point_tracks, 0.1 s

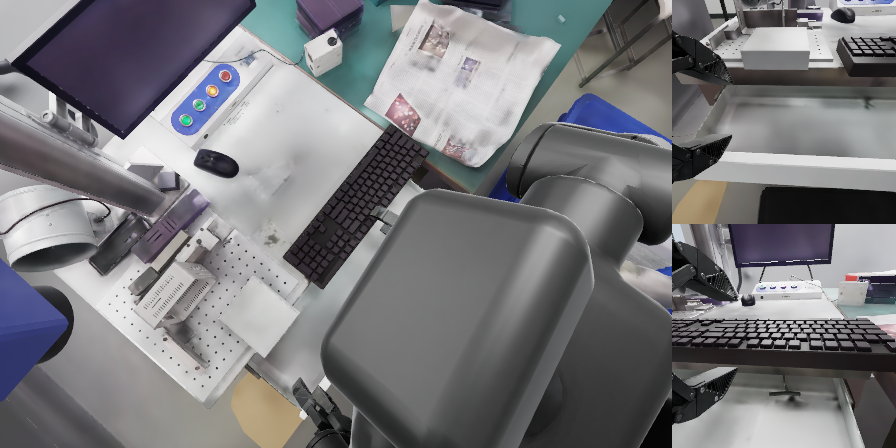R 101 -12 809, -72 -47 51, 35 40 85, 86. L -66 374 773, -54 -33 77, 56 55 62, 67. Camera 839, 0 -16 -99
0: (420.3, 243.6, 0.747)
1: (372.3, 209.3, 0.764)
2: (383.0, 227.4, 0.854)
10: (335.2, 428.8, 0.680)
11: (318.3, 391.5, 0.800)
12: (295.2, 382.0, 0.746)

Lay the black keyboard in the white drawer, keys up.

0: (420.5, 244.2, 0.754)
1: (373.8, 208.9, 0.770)
2: (383.5, 227.3, 0.860)
10: (331.2, 417.5, 0.683)
11: (312.9, 380.0, 0.801)
12: (289.5, 371.1, 0.739)
